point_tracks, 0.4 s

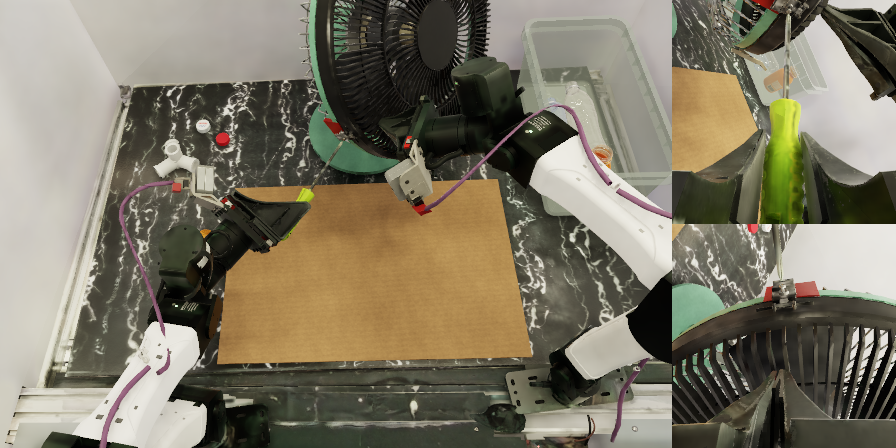R 77 -150 824, -83 1 56, -45 -61 -66, 0. L -64 -26 821, 63 -71 32, 35 -10 -93, 23. Camera 942, -5 -50 -86
0: (459.6, 118.3, 0.757)
1: (388.1, 132.4, 0.831)
2: (383.1, 123.1, 0.818)
10: (241.9, 264.2, 0.783)
11: (299.0, 205.5, 0.801)
12: (291.2, 209.1, 0.840)

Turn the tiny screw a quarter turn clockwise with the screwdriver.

0: (459.6, 118.4, 0.757)
1: (388.1, 132.5, 0.831)
2: (383.1, 123.2, 0.818)
10: (242.4, 262.1, 0.783)
11: (297.1, 204.4, 0.812)
12: (293.4, 206.1, 0.830)
